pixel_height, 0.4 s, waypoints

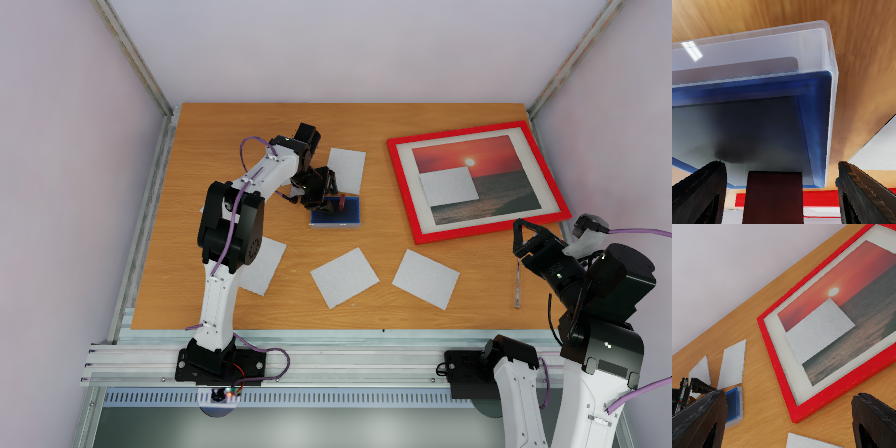R 371 612 259, -9 45 89, 81 55 -19, 61. L -1 859 452, 52 85 -9, 16 0 99, 54. Camera 891, 1 91 41, 100 -1 0

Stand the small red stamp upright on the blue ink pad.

R530232279500500500501 L334197066498502493501
